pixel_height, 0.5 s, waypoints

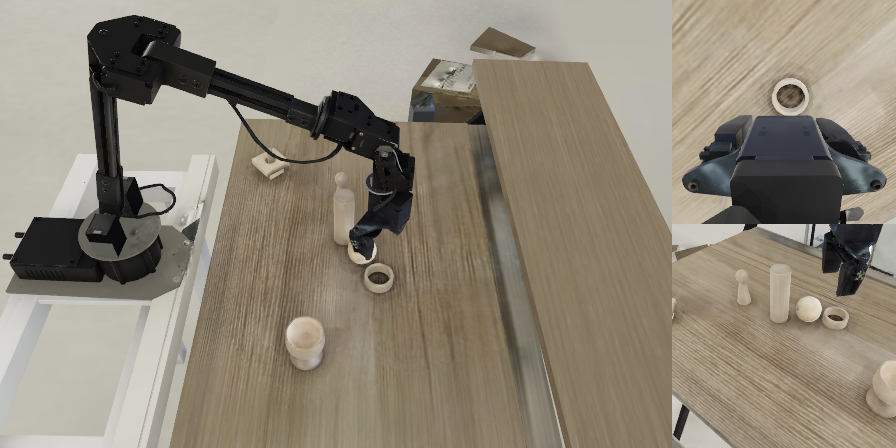R 55 560 464, 1 100 1, -67 1 -74, 51. Camera 645, 0 76 65, 100 0 0

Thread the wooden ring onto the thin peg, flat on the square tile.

R379275018499514500501
